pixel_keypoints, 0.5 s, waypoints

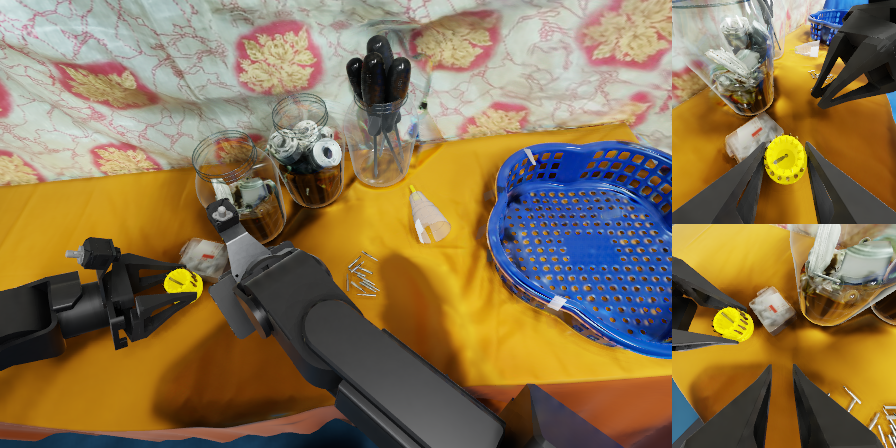R -115 78 472, -43 9 90, 77 -49 42, 23. L -209 81 488, 80 -17 58, 52 68 -52, 45. Camera 488, -10 -55 -83

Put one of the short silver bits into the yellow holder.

R453591525446608553480597522 L241629500354612507342568494
